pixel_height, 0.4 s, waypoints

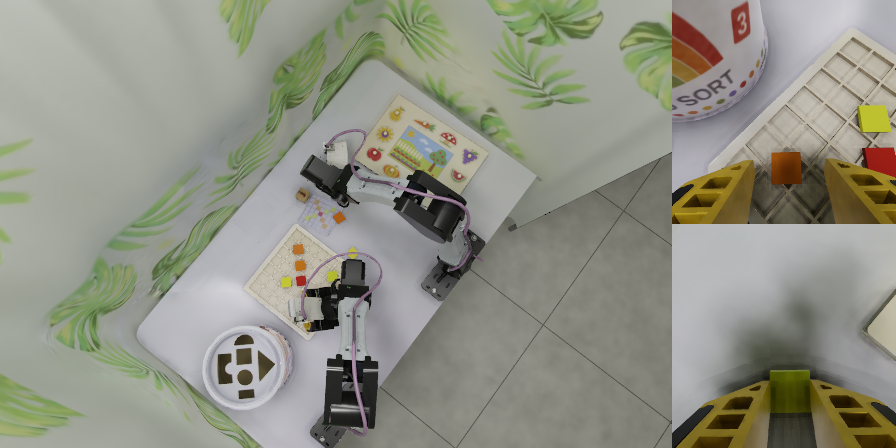R 0 1337 388, -5 88 48, 99 0 11, 25. L -78 1303 14, -68 73 -8, -12 0 99, 48. Camera 1352, 0 98 18, 100 0 0

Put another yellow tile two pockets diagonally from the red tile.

R332175057500485504495 L301298176499528466501
